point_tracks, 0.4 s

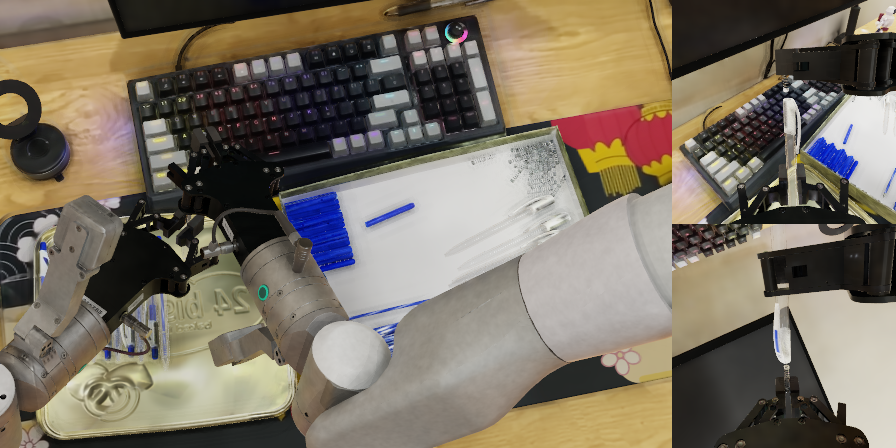R -111 -68 926, -45 -72 54, -87 20 -45, 4. L -137 -1 1000, 55 -60 58, 82 52 -25, 8. Camera 1075, 0 -33 -94
0: (264.2, 246.4, 0.862)
1: (219.5, 141.8, 0.931)
2: (193.3, 146.6, 0.920)
10: (98.6, 306.9, 0.931)
11: (199.2, 230.9, 0.997)
12: (175.1, 215.1, 1.004)

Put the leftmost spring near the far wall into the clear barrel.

0: (263.2, 254.6, 0.866)
1: (217.1, 150.3, 0.935)
2: (194.1, 154.7, 0.925)
10: (98.8, 306.7, 0.931)
11: (195.9, 228.5, 0.998)
12: (178.8, 217.3, 1.003)
